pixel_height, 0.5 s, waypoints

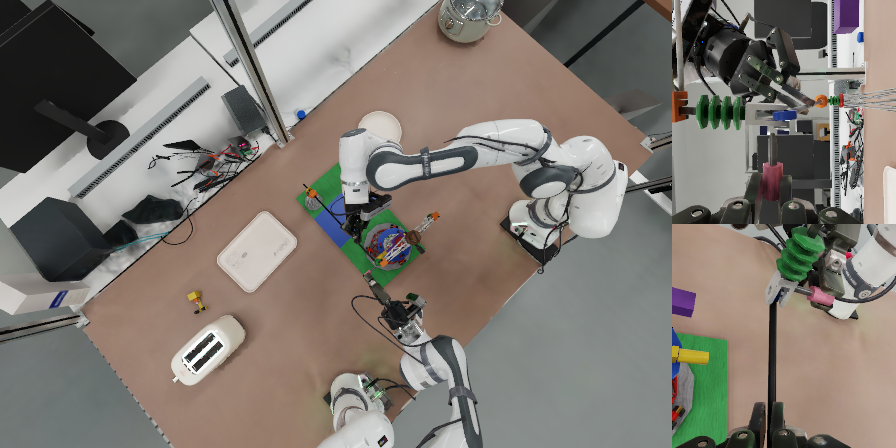R 66 908 75, 6 65 -76, -71 -50 -49, 6. L 97 883 -50, -59 0 81, 0 100 0, 12. Camera 1181, 0 99 14, 100 0 0

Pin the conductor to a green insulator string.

R359240277497499502494 L368278298500500501488
